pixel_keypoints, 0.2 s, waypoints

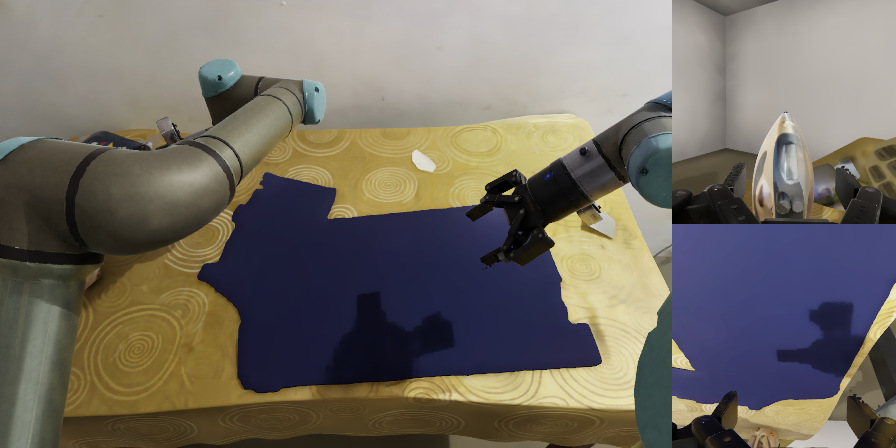R 224 24 735, -65 51 56, 4 76 -64, 88. L -428 -62 845, -88 41 -26, -48 -66 59, 75. Camera 775, -7 -63 -77

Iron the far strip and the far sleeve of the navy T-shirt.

done
